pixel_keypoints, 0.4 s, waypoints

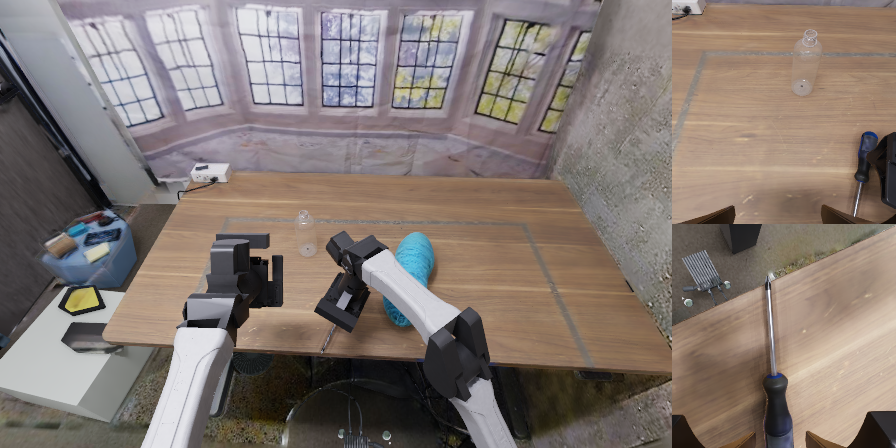R 27 196 877, -25 68 69, -87 -47 14, 43. L -164 147 720, 4 -10 99, 100 1 -4, 74. Camera 842, -2 -69 -72

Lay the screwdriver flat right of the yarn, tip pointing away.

R524571499522620499499601501 L408631500
